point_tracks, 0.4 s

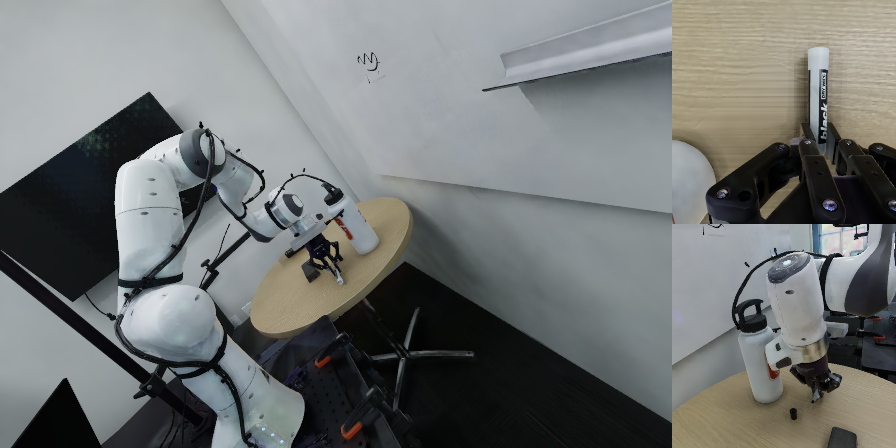R 1 163 1179, 59 81 7, -81 59 6, 16. Camera 546, -56 -76 -34
0: (315.7, 243.3, 1.170)
1: (340.4, 267.9, 1.178)
2: (331.9, 274.0, 1.180)

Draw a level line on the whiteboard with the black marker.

0: (299.7, 213.4, 1.092)
1: (323.7, 240.8, 1.117)
2: (318.8, 243.9, 1.122)
